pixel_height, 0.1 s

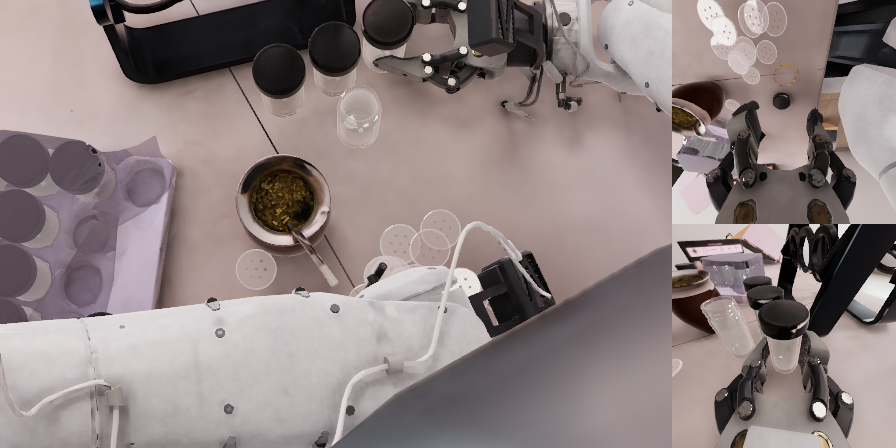R 44 931 321, -100 7 0, 0 0 100, 42. L 51 855 8, 0 100 -1, 40 -1 -91, 63. Camera 978, 0 99 15, 100 0 0

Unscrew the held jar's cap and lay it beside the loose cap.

R394041054501501499484 L413344146501523500501
